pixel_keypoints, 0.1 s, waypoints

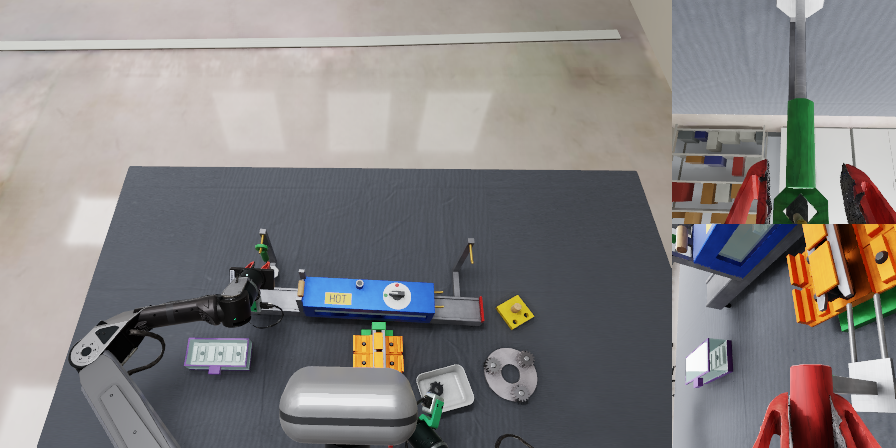R 133 423 1027, -46 -36 81, 65 48 59, 18. L -199 108 1157, 6 -29 96, -100 -5 4, 29. Camera 1261, -2 -48 -88

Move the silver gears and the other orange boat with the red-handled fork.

R600830495565768504570772493 L413591500414561501435563500
